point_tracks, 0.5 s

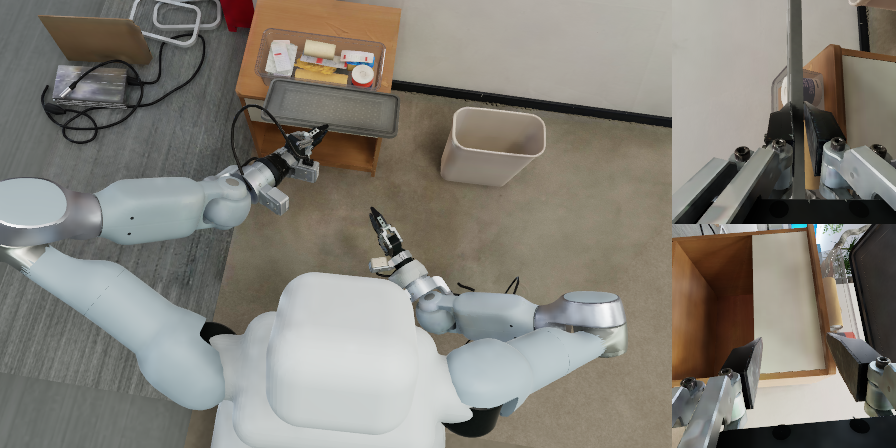R 94 -26 1263, -50 -83 26, 1 -31 -95, 49. L -25 -213 1099, 65 -59 48, -6 59 81, 9. Camera 1549, 1 -30 -95
0: (397.2, 253.1, 1.231)
1: (371.6, 218.1, 1.295)
2: (373.7, 209.4, 1.230)
10: (288.0, 157.3, 1.041)
11: (324.8, 133.9, 1.110)
12: (325.3, 124.2, 1.087)

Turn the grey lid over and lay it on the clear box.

0: (397.3, 252.7, 1.231)
1: (371.6, 217.9, 1.296)
2: (373.7, 209.0, 1.229)
10: (286.3, 156.1, 1.073)
11: (322.3, 124.5, 1.120)
12: (322.3, 119.3, 1.102)
